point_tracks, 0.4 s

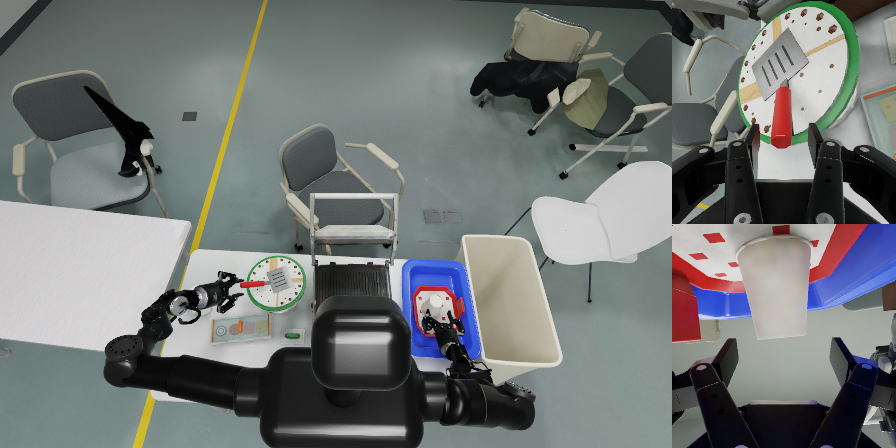R 379 326 1374, -2 -54 84, -99 -10 -8, 78. L -332 220 1283, 51 -4 86, -6 100 8, 45. Camera 1423, 2 -55 -84
0: (446.9, 337.4, 1.273)
1: (450.8, 312.6, 1.378)
2: (425.3, 310.6, 1.370)
10: (212.8, 294.5, 1.180)
11: (240.1, 296.7, 1.285)
12: (240.8, 278.3, 1.280)

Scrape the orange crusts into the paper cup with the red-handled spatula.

0: (445.9, 339.5, 1.280)
1: (450.5, 314.4, 1.383)
2: (424.9, 313.1, 1.379)
10: (212.8, 294.5, 1.180)
11: (240.0, 296.7, 1.285)
12: (240.7, 278.3, 1.280)
